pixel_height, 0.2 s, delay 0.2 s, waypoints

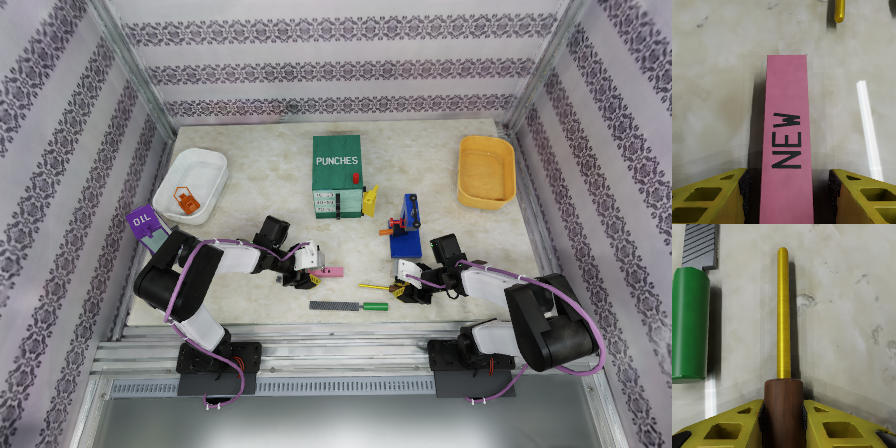R 144 944 330, -70 71 7, 13 3 99, 18. L -71 944 378, 73 68 0, 1 -1 -100, 41. Camera 957, -2 87 49, 100 2 0

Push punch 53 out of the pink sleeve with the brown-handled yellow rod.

R397286015504504501482 L317273013500500500501
